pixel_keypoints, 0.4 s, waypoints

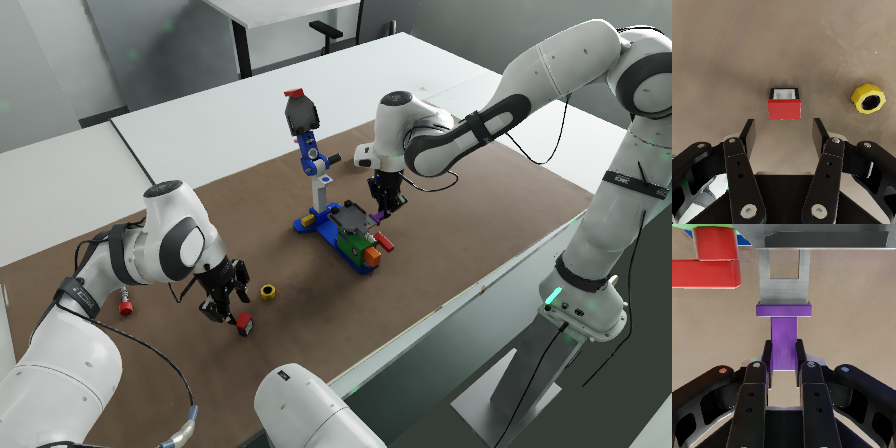R 135 -34 1144, 1 71 71, -59 -57 57, 20. L -218 194 926, 24 75 62, 35 -66 67, 58. Camera 868, 0 -71 -70

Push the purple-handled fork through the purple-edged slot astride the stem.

R547435492546489498542483488 L381575500413606502393652498
